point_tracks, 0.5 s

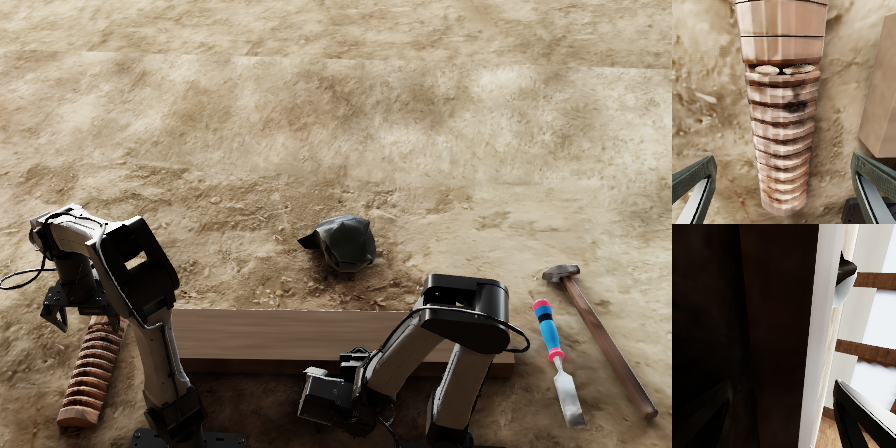R 42 271 1557, 2 -28 96, -1 -96 -28, 72. L -460 189 1568, 0 76 65, 100 1 -2, 95. Camera 1266, 0 -76 -65
0: (358.9, 401.0, 1.442)
1: (358.5, 392.5, 1.570)
2: (358.5, 347.1, 1.544)
10: (77.1, 279.0, 1.490)
11: (120.7, 325.7, 1.567)
12: (59.8, 324.7, 1.569)

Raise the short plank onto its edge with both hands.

0: (360.7, 404.6, 1.446)
1: (361.4, 393.2, 1.575)
2: (360.9, 348.8, 1.546)
10: (77.1, 279.1, 1.491)
11: (120.8, 325.8, 1.567)
12: (59.7, 324.7, 1.570)
